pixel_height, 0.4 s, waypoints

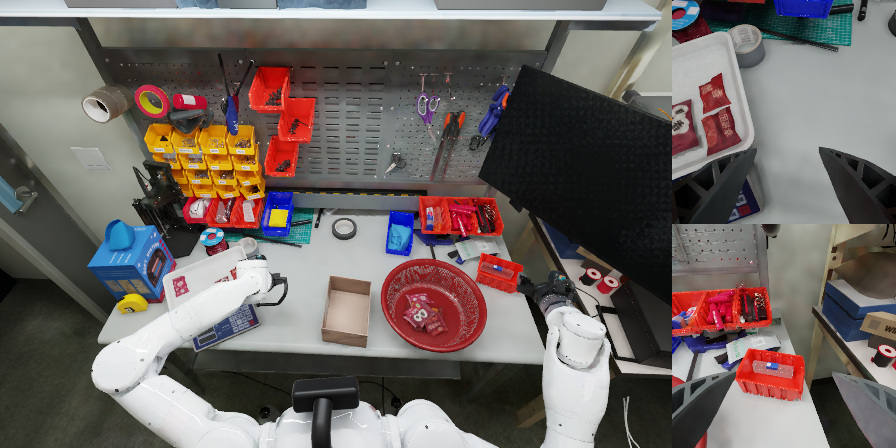R 589 860 558, 23 47 85, 97 0 -26, 77. L -251 959 612, -12 84 52, 99 6 13, 51. Camera 1120, -1 74 67, 100 2 0

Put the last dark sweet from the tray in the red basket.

R537277260500500500500 L222281157498453491501
